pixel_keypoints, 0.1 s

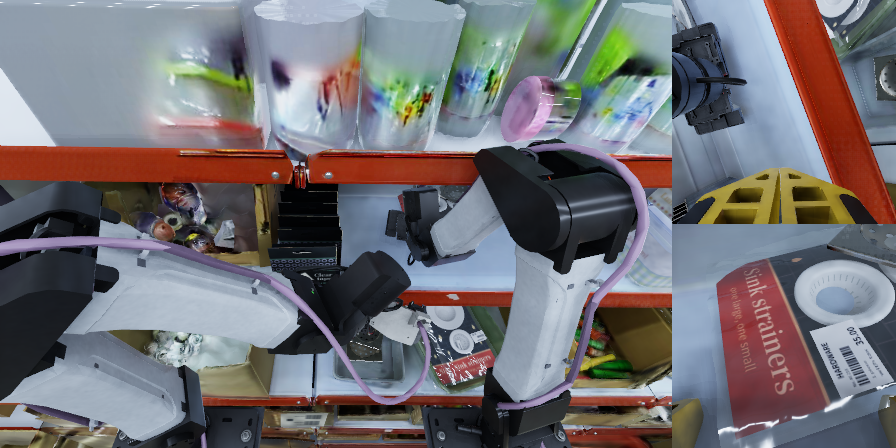R 200 -1 766, 20 -19 96, 97 16 -17, 90. L 75 114 558, 41 -5 91, -34 92 20, 0. Camera 874, 2 -70 -72

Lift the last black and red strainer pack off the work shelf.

R585517501557495501606505501 L518624500540602500544587500
